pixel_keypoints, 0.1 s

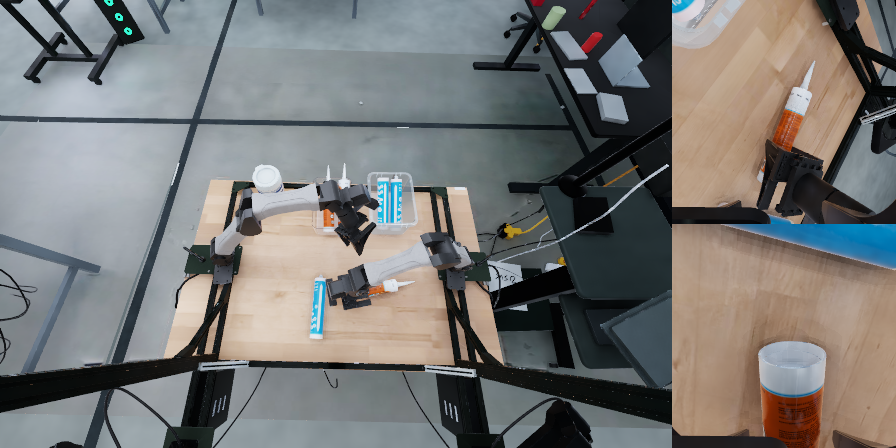R 106 259 1004, -3 42 91, -19 -89 40, 74. L 58 83 899, 46 68 57, 50 34 -80, 74. Camera 1052, 2 -41 -91

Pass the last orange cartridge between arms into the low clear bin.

R533591512532620510525580513 L501501500523543505511529496
